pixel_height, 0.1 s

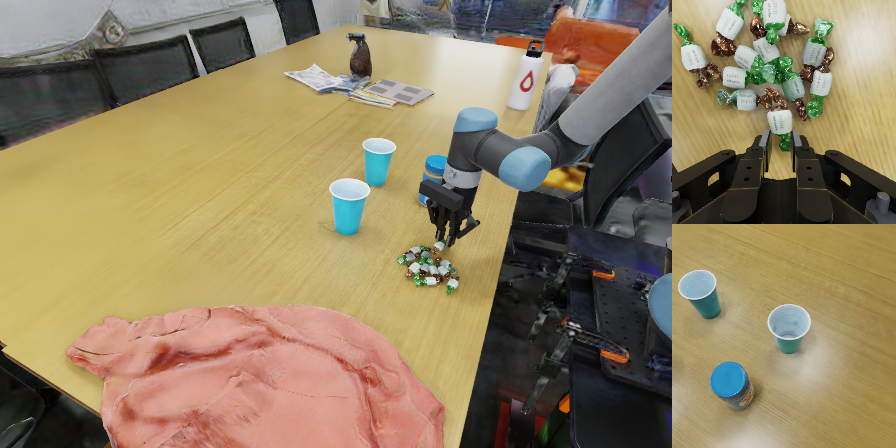R 280 582 748, 0 100 0, -66 0 75, 17. Camera 628, 3 59 80, 100 -4 0

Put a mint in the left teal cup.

R445237049500500500483
